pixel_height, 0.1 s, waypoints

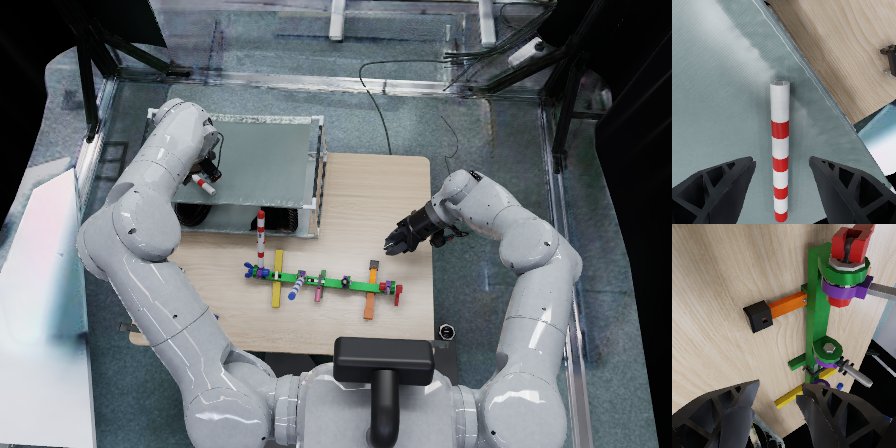R 129 1197 439, -66 70 -26, -20 -50 -84, 31. L -336 1043 567, -20 97 15, -65 -1 -76, 37. Camera 1304, 0 92 38, 100 0 0

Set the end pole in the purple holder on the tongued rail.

R386245108500500500501 L197176237500502500501
